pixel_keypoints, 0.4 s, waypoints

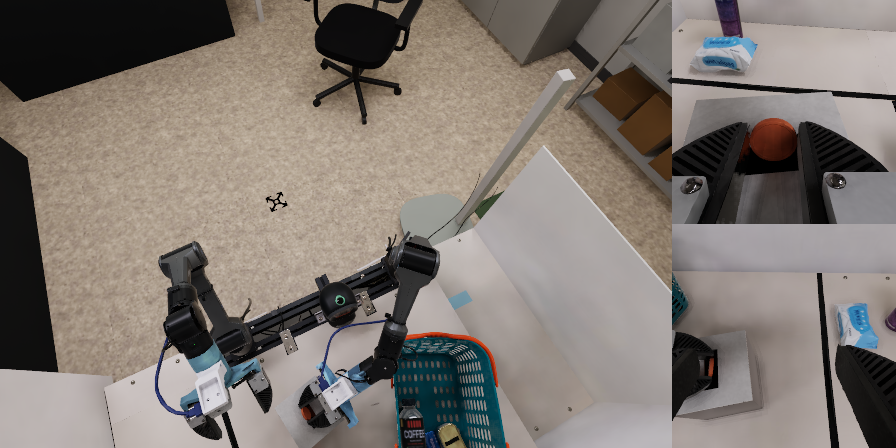R -198 407 761, 37 89 28, -89 42 -18, 93. L -69 475 919, -77 60 20, -52 -78 35, 31. Camera 1352, 0 -42 -91

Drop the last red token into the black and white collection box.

R380724500431769500380811500 L510743500467760503480799497
